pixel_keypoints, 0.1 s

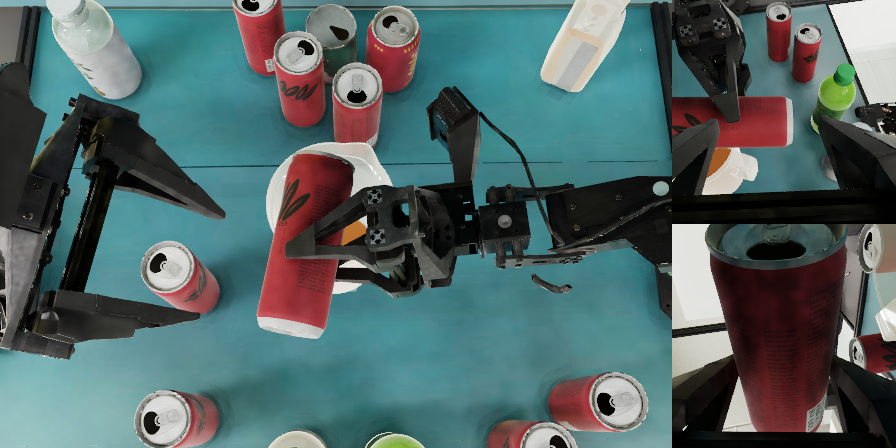R -22 27 549, -97 12 20, 22 30 93, 55. L -90 23 431, 86 29 43, -18 94 -28, 64. Camera 807, -1 -28 -96

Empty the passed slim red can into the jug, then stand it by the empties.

R620525500466567507481537491 L163471499345654498377459501
